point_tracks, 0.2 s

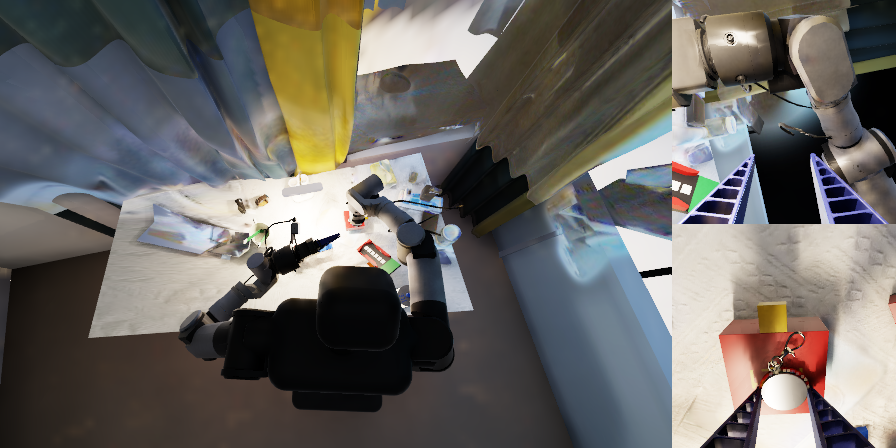R 71 -21 1315, -1 30 95, 14 95 -29, 38. L 5 39 1065, 88 -48 3, -4 -13 -99, 50. Camera 1297, 1 -30 -95
0: (354.8, 209.4, 1.200)
1: (351.7, 212.7, 1.323)
2: (353.9, 225.7, 1.306)
10: (306.7, 252.1, 1.061)
11: (337.1, 234.5, 1.031)
12: (337.8, 236.4, 1.100)

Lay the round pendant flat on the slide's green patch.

0: (355.5, 207.3, 1.176)
1: (353.1, 215.1, 1.294)
2: (353.8, 219.6, 1.288)
10: (306.8, 252.2, 1.061)
11: (337.2, 234.5, 1.030)
12: (337.8, 236.4, 1.100)
